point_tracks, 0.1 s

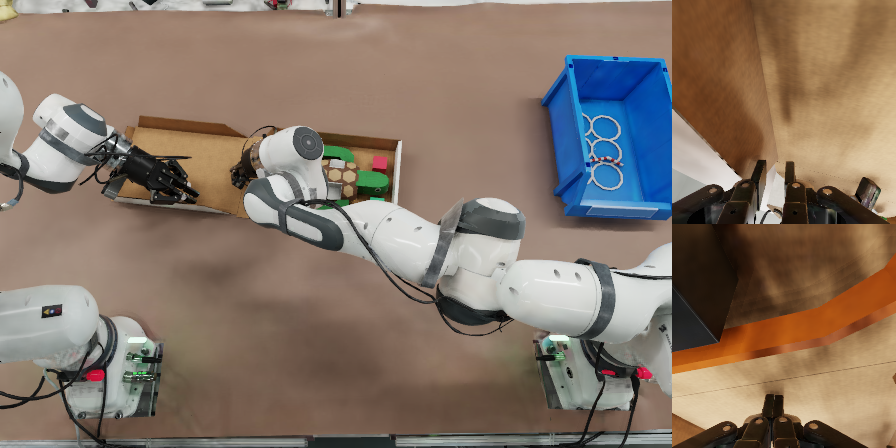R -263 -140 1143, -59 5 80, -38 87 -33, 1. L -355 -69 1085, 72 47 51, 11 -80 58, 17. Camera 1036, 0 -36 -93
0: (255.6, 163.0, 1.046)
1: (236.8, 167.1, 1.146)
2: (233.2, 173.7, 1.139)
10: (146.8, 170.3, 1.024)
11: (194.7, 190.4, 1.096)
12: (190.3, 201.7, 1.074)

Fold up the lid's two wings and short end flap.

0: (257.4, 165.8, 1.055)
1: (239.8, 170.7, 1.156)
2: (236.4, 177.1, 1.149)
10: (143.5, 174.5, 1.030)
11: (190.8, 194.7, 1.104)
12: (186.3, 206.1, 1.082)
